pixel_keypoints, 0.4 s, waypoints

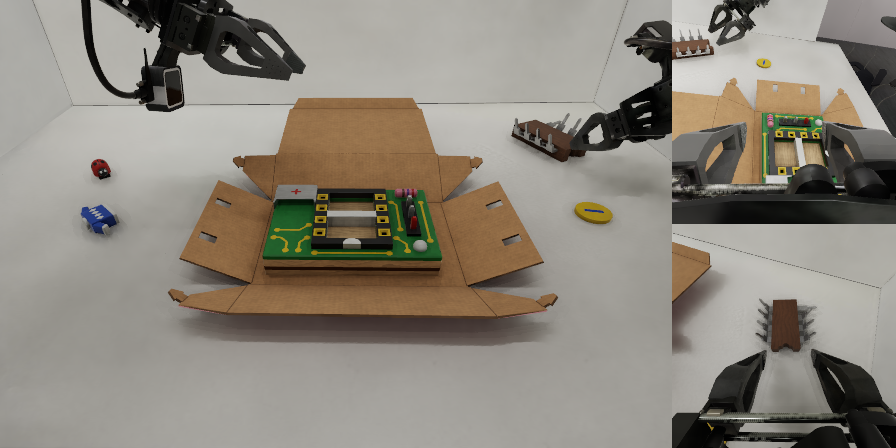R 402 -132 624, -30 14 94, 92 -24 33, 67. L -58 -175 445, 89 44 11, -11 44 -89, 67. Camera 320, -1 -80 -60

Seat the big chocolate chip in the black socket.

R830346536728396529767379529 L345181501438268495456258504
